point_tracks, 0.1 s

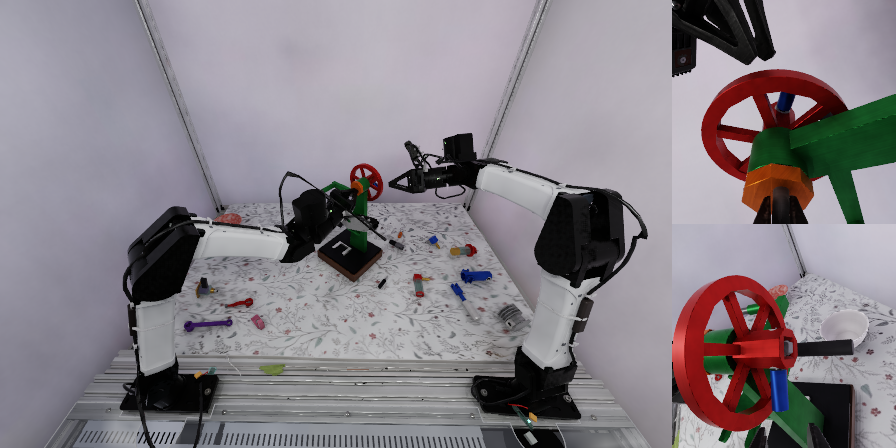R 171 -120 717, -90 7 44, 41 -21 89, 22. L 49 -88 686, 55 -59 59, -25 56 79, 9. Camera 666, -2 -77 -64
0: (437.0, 177.6, 0.665)
1: (392.0, 184.2, 0.699)
2: (394.8, 183.3, 0.736)
10: (329.6, 217.3, 0.614)
11: (351.8, 196.5, 0.697)
12: (354.9, 189.8, 0.674)

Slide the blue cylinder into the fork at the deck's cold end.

0: (451.7, 182.6, 0.638)
1: (404.6, 193.1, 0.672)
2: (406.7, 191.3, 0.709)
10: (330.6, 217.2, 0.616)
11: (353.3, 195.0, 0.694)
12: (355.4, 190.4, 0.678)
